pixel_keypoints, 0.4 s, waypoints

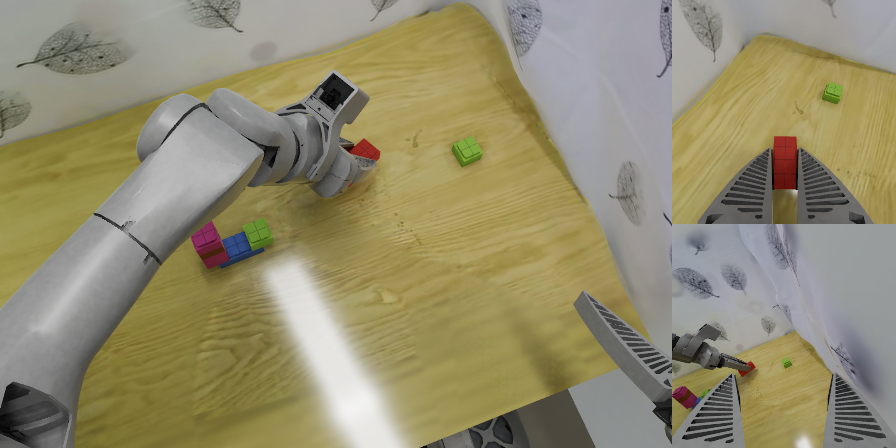R 299 74 626, -29 -68 68, 93 -4 36, 119. L 29 -92 870, 37 -6 93, 73 63 -25, 31. Camera 831, 0 -36 -93

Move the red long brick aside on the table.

L423358517474384514466369506
